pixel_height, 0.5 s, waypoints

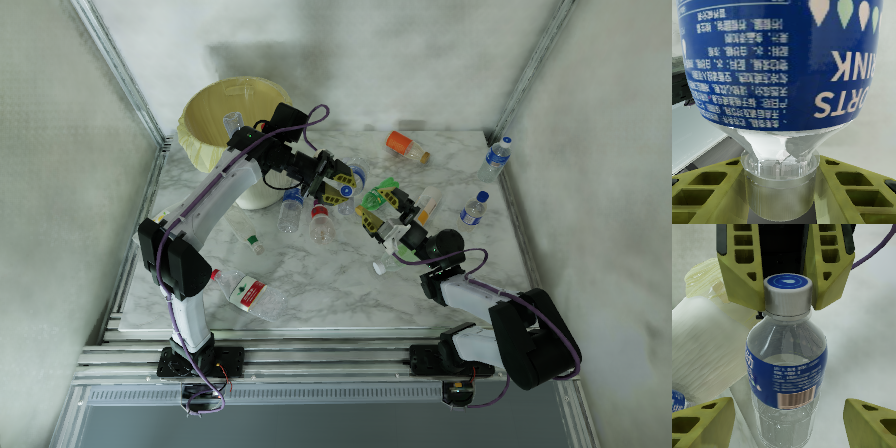R 91 679 457, -75 -25 61, 55 -75 36, 56. L 31 636 458, 88 42 -21, 47 -77 42, 29. Camera 963, 1 86 51, 100 -1 0

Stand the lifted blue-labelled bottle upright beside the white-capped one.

R374203286500500500501 L348190329500501499471
